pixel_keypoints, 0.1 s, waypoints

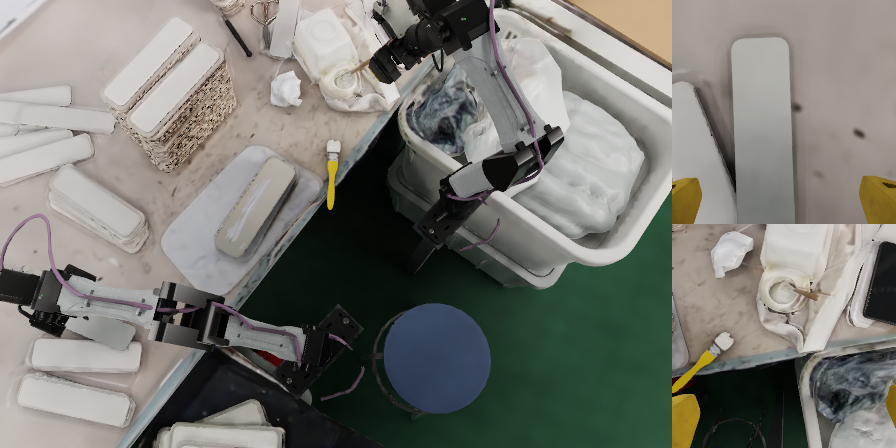R 118 -336 1068, -33 -9 94, 69 -70 18, 94. L -561 162 1145, -37 19 91, 38 -86 33, 81. Camera 1260, 0 -27 -96

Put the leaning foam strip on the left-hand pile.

L224620528239596524216656525
